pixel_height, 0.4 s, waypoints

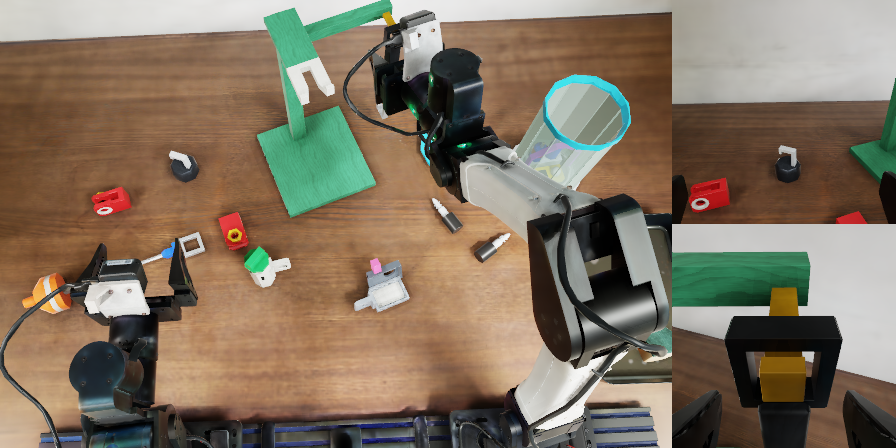R 74 676 537, -37 25 89, 92 0 38, 60. L -263 687 232, -8 6 99, 100 2 8, 94. Camera 890, -1 93 36, 100 1 0

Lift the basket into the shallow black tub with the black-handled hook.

R392051215500500500440 L141251203500500500500
